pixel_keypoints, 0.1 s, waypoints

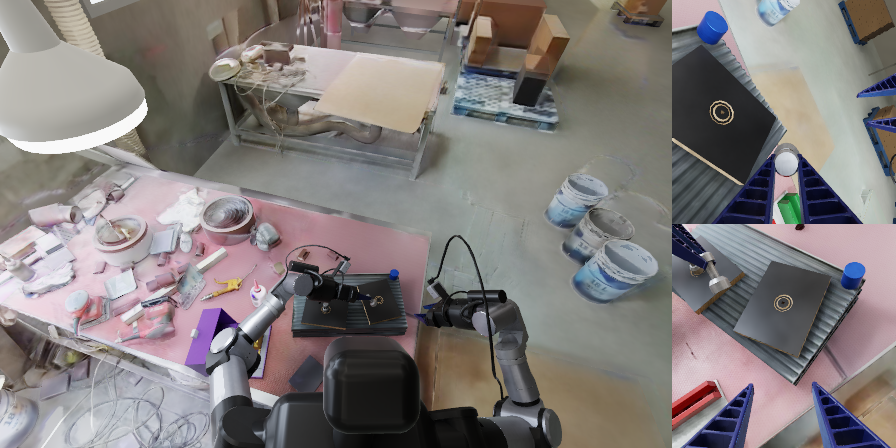R 290 296 1054, -51 14 85, 76 -39 52, 49. L 113 263 1107, 87 21 44, 47 -7 -88, 19. Camera 1234, 2 -66 -75

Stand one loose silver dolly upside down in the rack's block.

R609635507574636501583623500 L499604501531609501528608490
